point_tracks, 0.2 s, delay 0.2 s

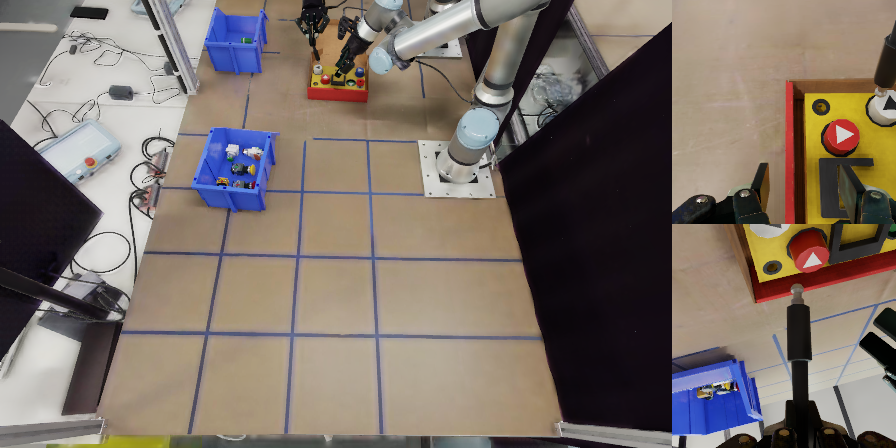R -86 -667 1264, 0 100 8, 97 2 -22, 10. L 8 -579 1296, -53 38 76, 5 -88 47, 51. Camera 1020, 3 -46 -89
0: (312.3, 7.7, 1.255)
1: (308.6, 42.4, 1.267)
2: (316.4, 41.6, 1.261)
10: (356.5, 45.3, 1.205)
11: (338.6, 63.7, 1.313)
12: (337.8, 76.4, 1.280)

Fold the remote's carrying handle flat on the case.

0: (317.0, 16.9, 1.288)
1: (319.5, 52.8, 1.336)
2: (323.3, 51.9, 1.323)
